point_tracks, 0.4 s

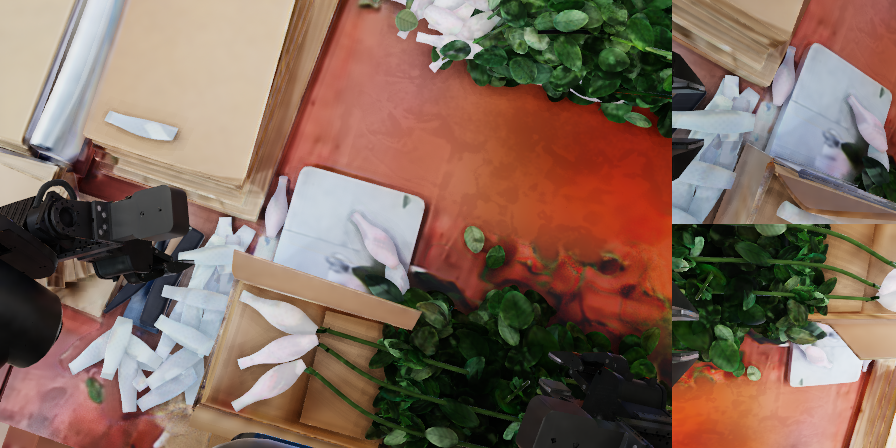R 230 153 774, -26 -24 93, 30 -94 -16, 24. L -191 27 920, 48 12 87, 12 97 -20, 35. Camera 1002, 0 -20 -98
0: (635.7, 432.5, 0.662)
1: (553.8, 393.9, 0.777)
2: (568.5, 354.8, 0.770)
10: (104.4, 236.3, 0.815)
11: (180.1, 268.9, 0.914)
12: (176.6, 224.3, 0.925)

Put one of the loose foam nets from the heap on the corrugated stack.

0: (635.6, 432.6, 0.662)
1: (553.8, 393.9, 0.777)
2: (568.4, 354.9, 0.770)
10: (104.6, 242.0, 0.819)
11: (181.9, 273.0, 0.916)
12: (177.5, 227.6, 0.927)
